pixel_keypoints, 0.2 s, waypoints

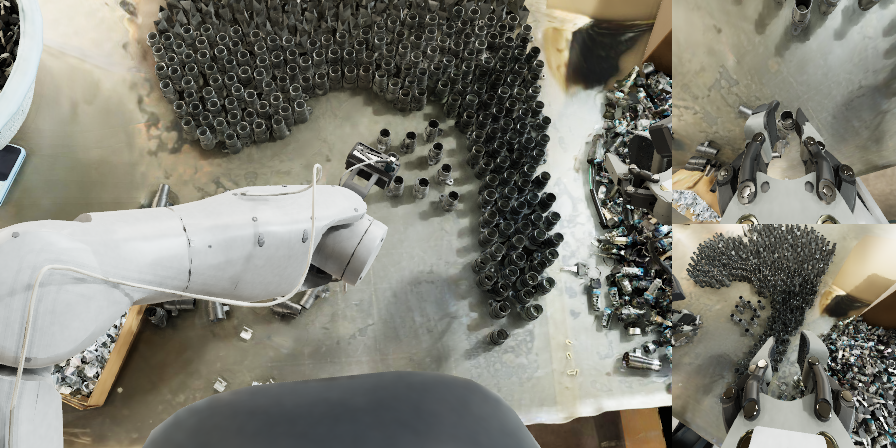R 363 -88 754, -40 -58 71, 89 -43 14, 32. L 27 15 897, 12 0 99, 88 47 -10, 19. Camera 935, 0 -31 -95

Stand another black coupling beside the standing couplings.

R858476500768408501798385500 L521530508538516505527505503
